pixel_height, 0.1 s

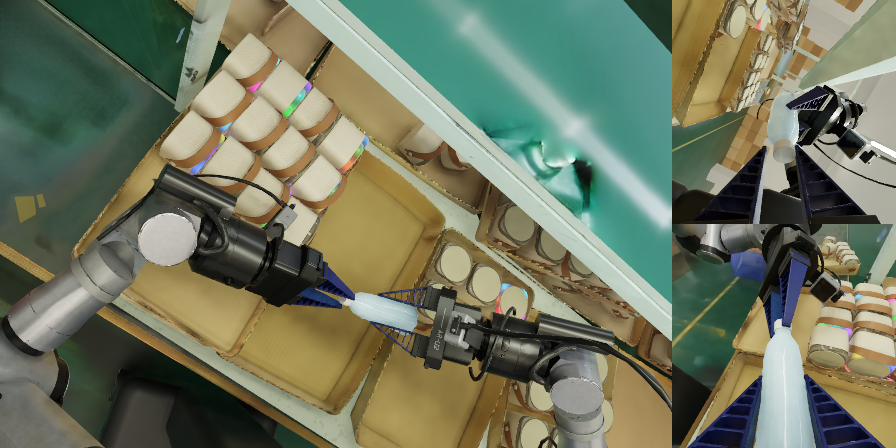R 363 699 -25, -84 48 26, 28 -2 96, 42. L 299 694 -8, 94 17 -30, 28 -88 39, 30. Camera 1003, 38 92 14, 92 -38 0

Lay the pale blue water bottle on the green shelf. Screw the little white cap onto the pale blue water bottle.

R379311302499500500482 L343299309500500500501
